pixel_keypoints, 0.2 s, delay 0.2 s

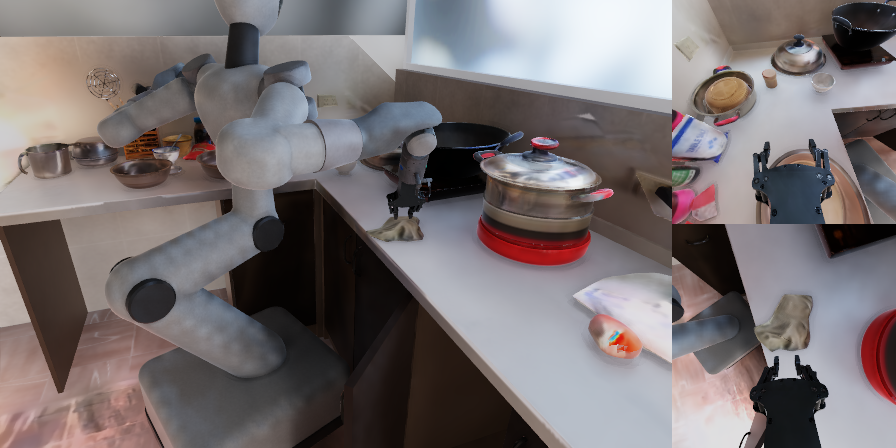R 166 -28 1037, 1 59 81, 100 -7 5, 29. L -318 -396 1597, 76 43 50, 32 42 -85, 70. Camera 501, 0 -91 -42

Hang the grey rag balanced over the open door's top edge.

R575432514556482511579479514
